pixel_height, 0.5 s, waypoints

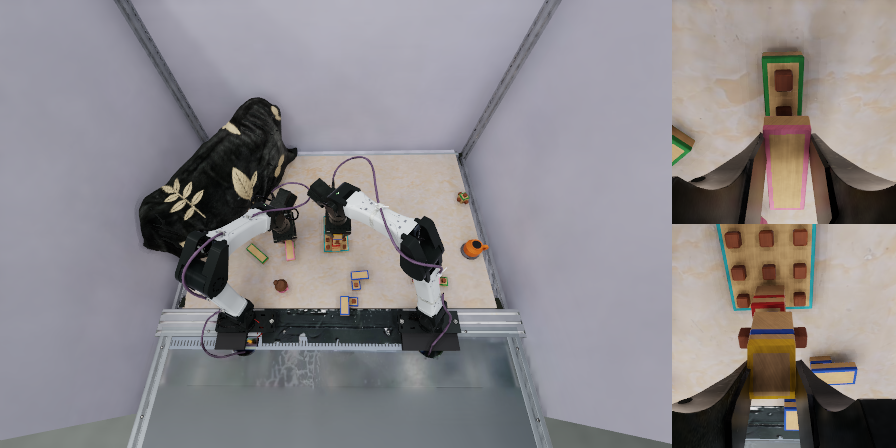R -13 845 423, -2 97 25, 100 3 0, 31. L -200 920 440, 0 95 30, 98 -5 17, 31. Camera 979, -2 88 48, 100 2 0

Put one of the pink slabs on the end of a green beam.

R337235132499498500469 L288239059500499501469
